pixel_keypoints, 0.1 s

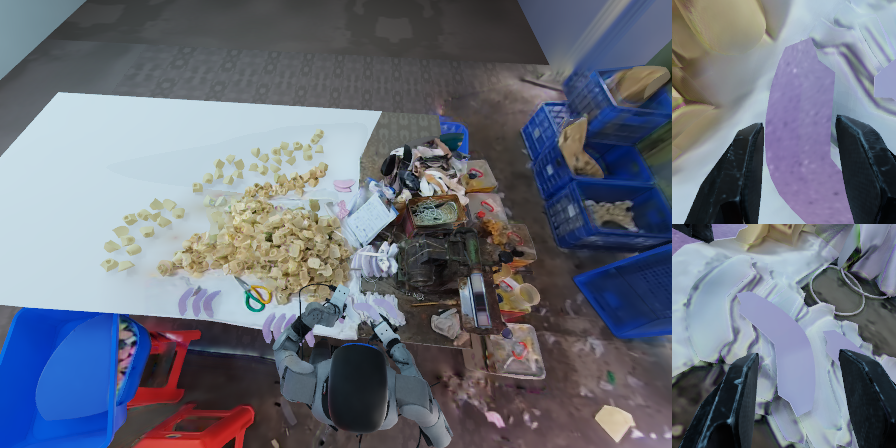R 152 359 984, -41 -47 78, 80 -59 6, 37. L 16 314 1032, 24 4 97, 89 39 -24, 31. Camera 1109, 0 -46 -89

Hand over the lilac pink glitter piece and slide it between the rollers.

R556681501534647502543635497 L498627493511618494502611492
